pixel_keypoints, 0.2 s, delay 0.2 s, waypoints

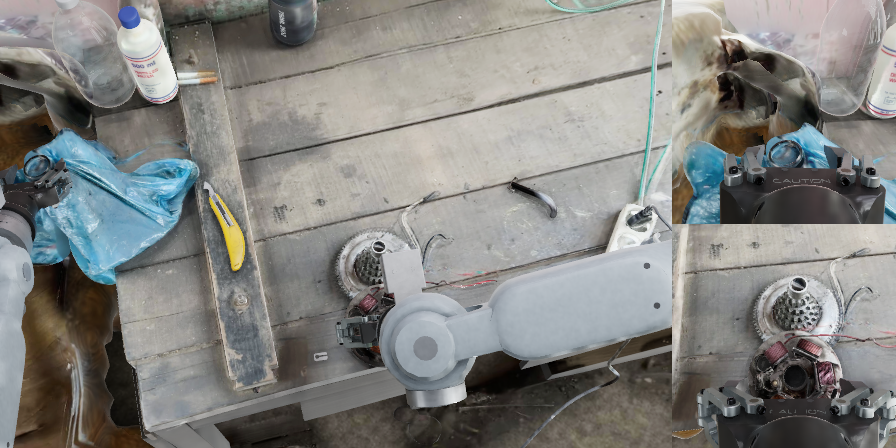R 69 135 992, -6 7 100, 99 -13 6, 100. L -437 -86 1065, -14 -50 85, 99 -15 7, 67. Camera 1006, 0 -43 -90

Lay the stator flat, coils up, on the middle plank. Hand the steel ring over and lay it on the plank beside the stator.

R562653526522650524577639521 L188467520222407517190414520
